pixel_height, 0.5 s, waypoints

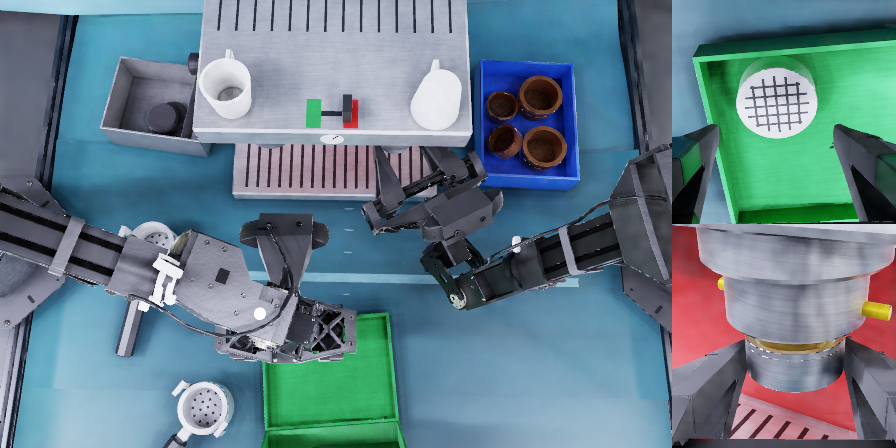R 67 687 303, -44 -12 89, 90 0 44, 43. L -62 740 62, 0 100 0, 100 0 0, 54. Camera 801, -1 96 27, 100 1 0

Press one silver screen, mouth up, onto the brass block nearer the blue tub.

R397134123500499501457 L291339061500500500501
